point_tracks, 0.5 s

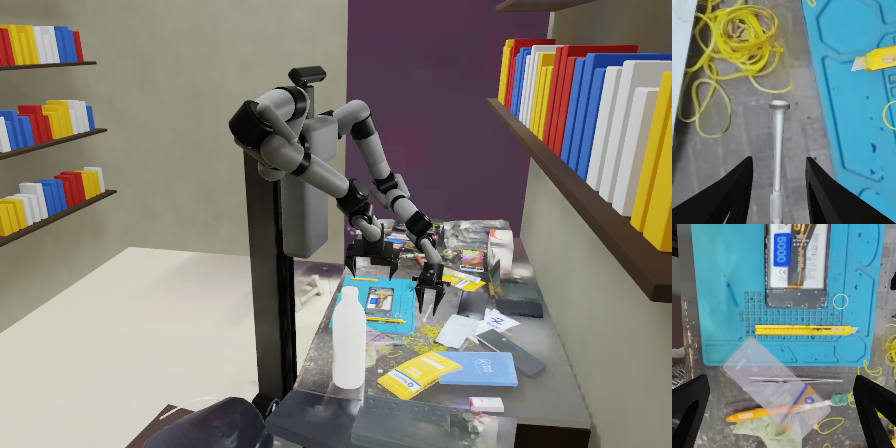R 96 134 1313, 3 82 58, 99 7 -14, 90. L 258 244 1402, -15 99 -6, -94 -12 33, 34. Base. Camera 725, 0 -94 -34
0: (373.0, 238.4, 1.244)
1: (351.8, 273.1, 1.321)
2: (393.3, 276.5, 1.305)
10: (433.5, 268.5, 1.409)
11: (418.1, 309.0, 1.411)
12: (437.1, 312.4, 1.393)
base: (0.000, 0.000, 0.000)

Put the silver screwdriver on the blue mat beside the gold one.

0: (373.0, 238.5, 1.244)
1: (351.7, 273.1, 1.321)
2: (393.3, 276.5, 1.305)
10: (433.6, 268.3, 1.408)
11: (419.0, 309.1, 1.409)
12: (437.2, 312.3, 1.392)
